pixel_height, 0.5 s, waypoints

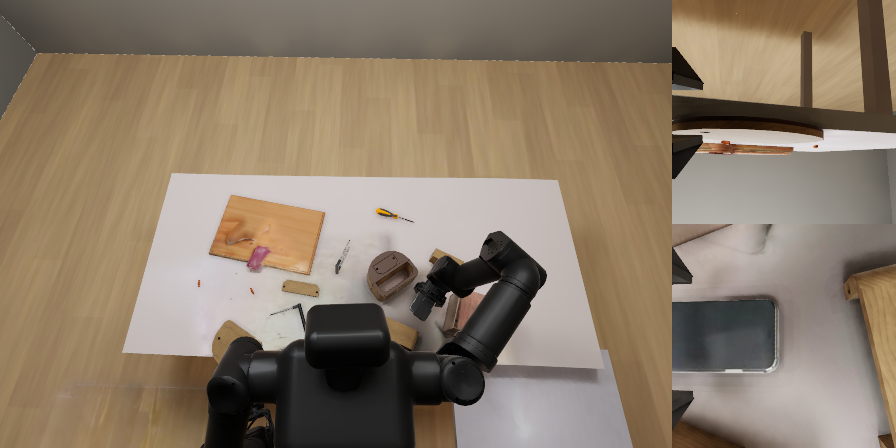R 328 1326 272, 0 100 0, -80 0 60, 77. L -346 1372 -1, -30 22 93, -6 -97 21, 35. Camera 1375, -2 92 40, 100 2 0

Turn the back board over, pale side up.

R427297049500500500501 L252373016458500486465
